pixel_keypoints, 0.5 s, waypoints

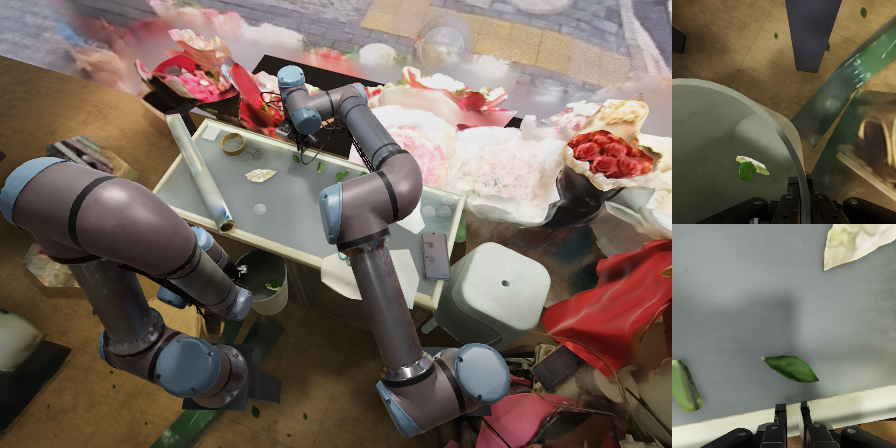R -121 -270 1286, 2 46 89, -86 -45 25, 12. L -323 183 1164, 9 46 88, -98 18 0, 5. Camera 1033, -2 -46 -89

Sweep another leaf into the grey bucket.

R459356497468395496458388498 L387565500397586500403585500
